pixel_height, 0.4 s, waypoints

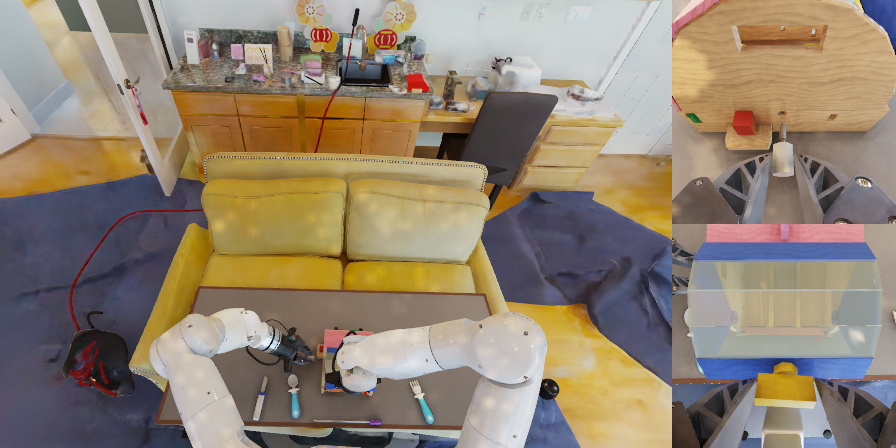R 73 1053 324, 0 99 13, 100 0 -3, 44. L -55 1200 464, 70 71 -3, -4 0 -100, 15. Camera 1451, 2 74 67, 100 -3 0

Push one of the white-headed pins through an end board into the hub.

R350389386500500500456 L309358251500500500485
